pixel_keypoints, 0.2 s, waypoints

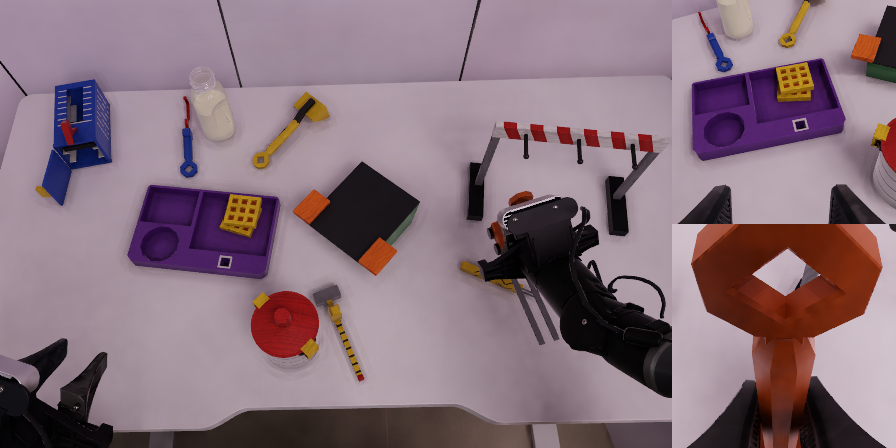R 235 3 770, -14 -45 88, 95 -30 0, 14. L -250 131 562, 21 -47 86, 95 30 -7, 35. Camera 850, -3 -44 -90

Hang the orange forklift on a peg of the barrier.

R729572528688502525702498524 L151868518255723514196708511
